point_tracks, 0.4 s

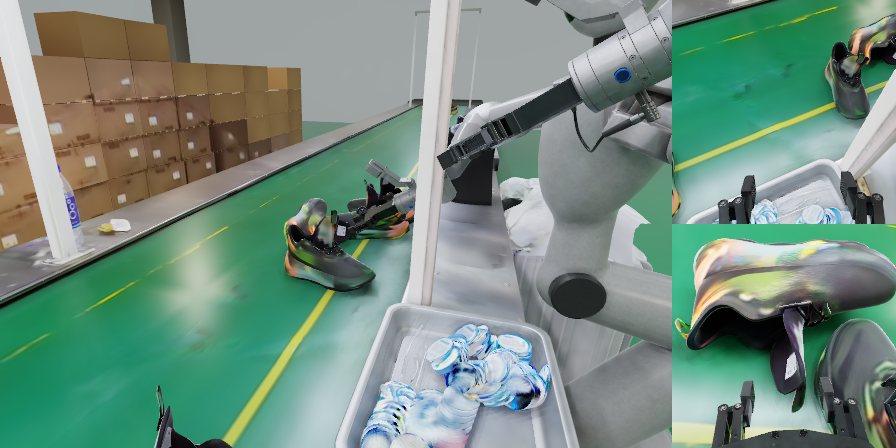R 58 -1 1150, -81 37 45, 24 -48 84, 54. L 156 -87 490, -63 35 70, 65 -26 72, 70. Camera 463, 0 -94 -34
0: (393.3, 207.0, 1.097)
1: (353.7, 230.0, 1.119)
2: (359.0, 217.5, 1.182)
10: (565.8, 96.4, 0.406)
11: (479.2, 147.9, 0.522)
12: (447.9, 158.2, 0.457)

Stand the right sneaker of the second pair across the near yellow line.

0: (380.7, 212.1, 1.112)
1: (341.5, 234.2, 1.133)
2: (348.5, 223.7, 1.197)
